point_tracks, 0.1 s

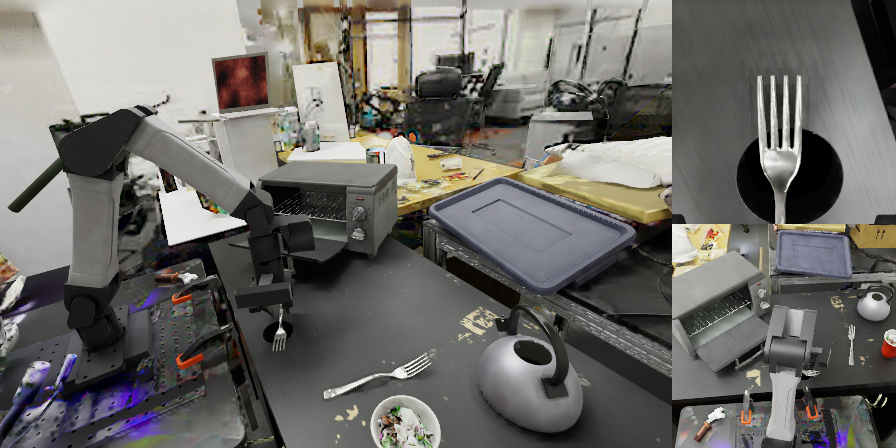R -122 187 707, 10 95 30, -99 12 -5, 31. Camera 475, -10 -90 -43
0: (271.0, 259.0, 0.671)
1: (291.6, 307.8, 0.708)
2: (268.3, 311.0, 0.705)

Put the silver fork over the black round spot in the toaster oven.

0: (271.0, 258.8, 0.671)
1: (291.8, 307.3, 0.709)
2: (268.7, 310.6, 0.706)
